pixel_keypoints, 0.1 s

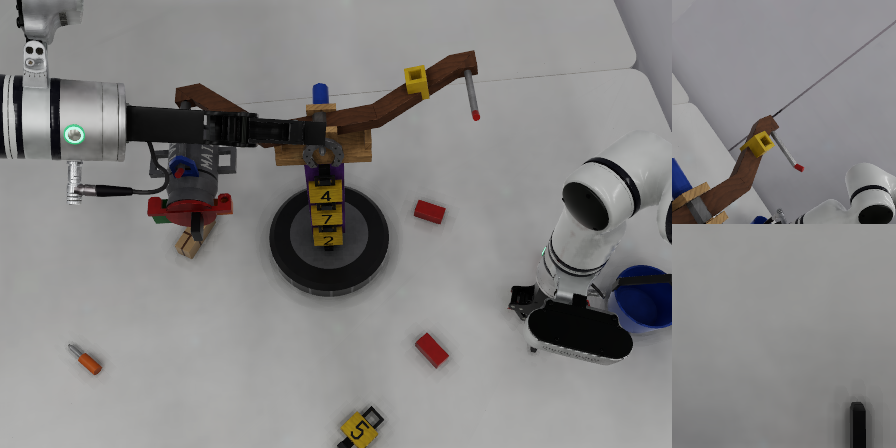R 259 123 823, 8 48 87, -96 -20 20, 7. L -30 -75 525, 93 0 36, 35 15 -92, 30. Camera 799, 0 -46 -89

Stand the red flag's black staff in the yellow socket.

R722586499709645500694639498 L312351500472365504456363496
